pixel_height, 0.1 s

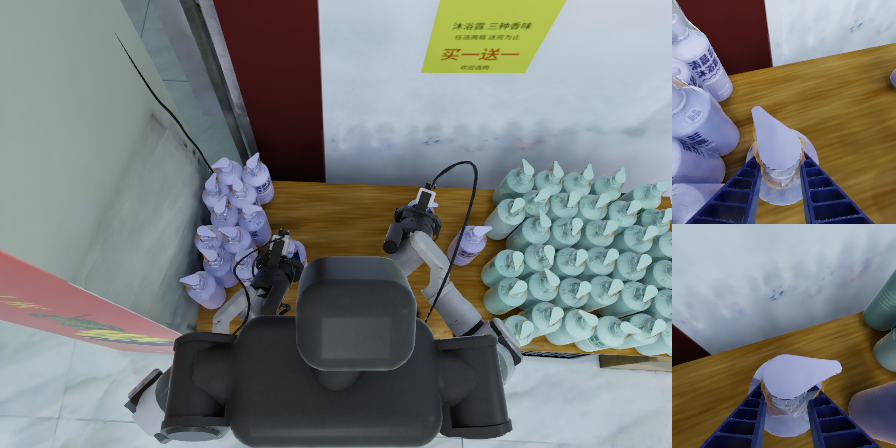R 244 1277 511, 26 62 74, 95 -1 -33, 34. L -121 1279 388, 20 63 75, 96 1 -27, 33. Camera 1474, 0 94 34, 100 0 0

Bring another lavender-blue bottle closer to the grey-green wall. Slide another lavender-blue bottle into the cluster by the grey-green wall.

R410208203501488500466 L287254204502497499467
